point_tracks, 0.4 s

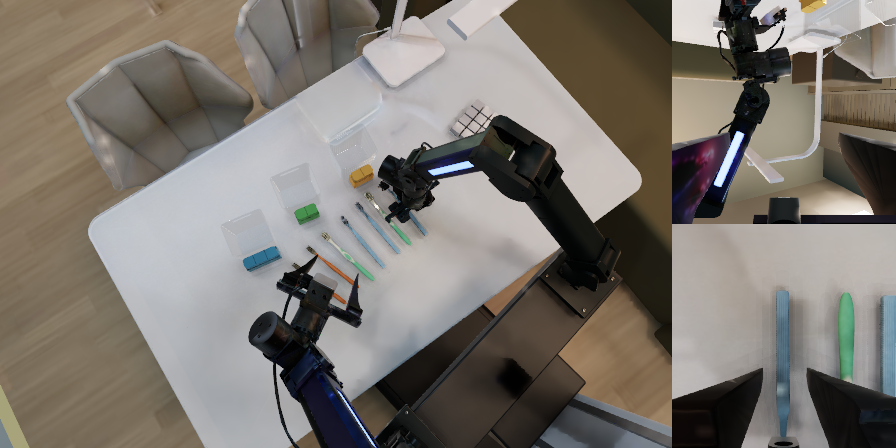R 208 -29 1042, 12 38 92, -81 57 -13, 37. L -1 90 741, 42 -77 48, -90 -42 11, 84. Camera 1032, 0 -21 -98
0: (414.2, 194.0, 0.932)
1: (419.3, 207.7, 1.045)
2: (403.2, 219.4, 1.038)
10: (307.8, 324.4, 0.683)
11: (311.8, 258.2, 0.747)
12: (359.4, 281.1, 0.736)

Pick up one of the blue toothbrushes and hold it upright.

0: (413.4, 195.4, 0.945)
1: (418.6, 208.8, 1.059)
2: (403.0, 220.2, 1.052)
10: (307.8, 324.3, 0.683)
11: (311.9, 258.1, 0.747)
12: (359.5, 281.1, 0.736)
